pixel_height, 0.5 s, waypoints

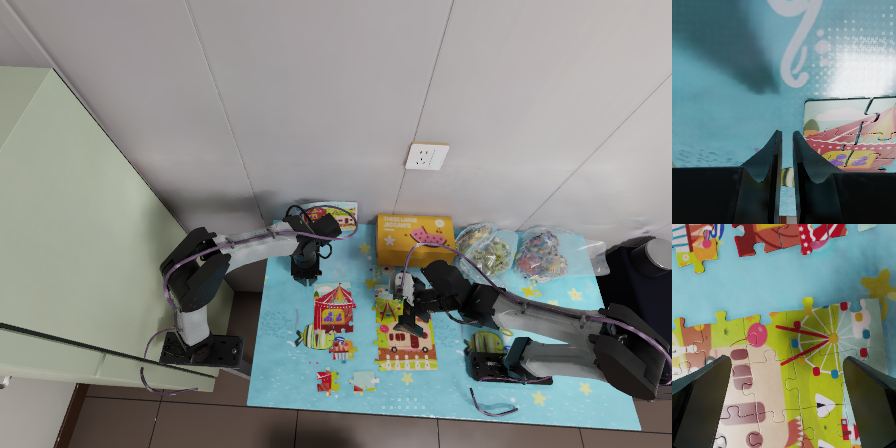R 166 931 235, -77 64 5, 14 8 99, 86. L -74 961 327, 1 100 5, 100 -1 1, 8. Camera 1001, 0 88 47, 100 -1 0

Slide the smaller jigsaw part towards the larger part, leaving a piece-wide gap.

R391301105510500516501 L307286028493500502499
